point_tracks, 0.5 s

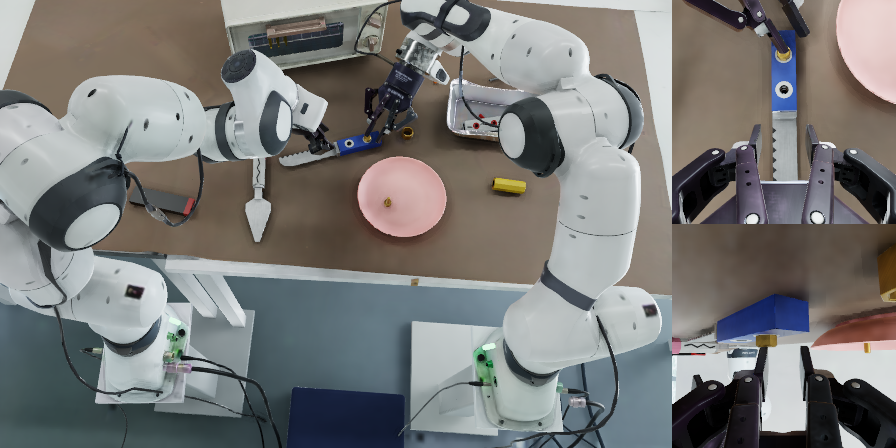R 88 -205 1250, -49 85 21, 82 52 -22, 26. L -23 -191 1217, 41 23 88, 27 89 -36, 43. Camera 1111, 2 -38 -92
0: (400.9, 87.6, 1.226)
1: (365.7, 129.8, 1.255)
2: (382.7, 139.7, 1.245)
10: (300.4, 117.2, 1.111)
11: (329.5, 150.6, 1.206)
12: (322.0, 126.8, 1.228)

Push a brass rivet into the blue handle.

0: (402.0, 89.4, 1.226)
1: (366.8, 131.4, 1.257)
2: (383.8, 141.4, 1.247)
10: (300.5, 117.2, 1.111)
11: (329.6, 150.7, 1.206)
12: (322.0, 126.7, 1.228)
